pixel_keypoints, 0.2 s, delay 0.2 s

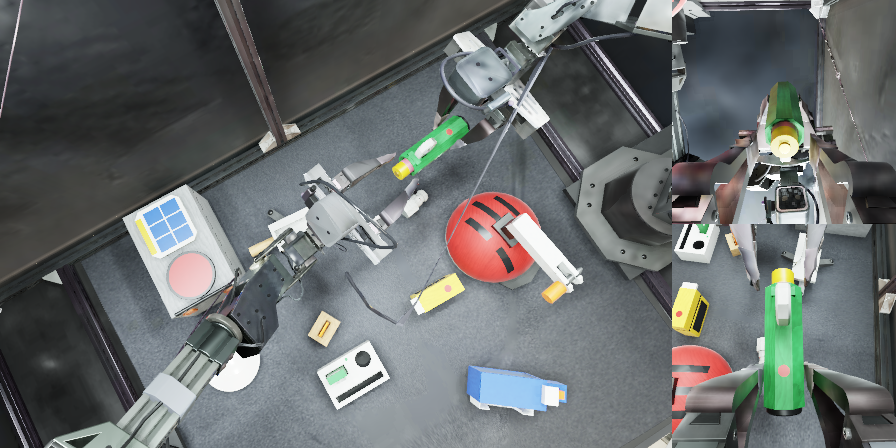R 155 -124 596, -48 50 72, -61 -78 13, 31. L 86 -70 579, 78 -62 11, -63 -77 9, 38. Camera 753, 0 -17 -99

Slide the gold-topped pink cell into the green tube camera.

R678269500616375503606359496 L469526480525414482555468482
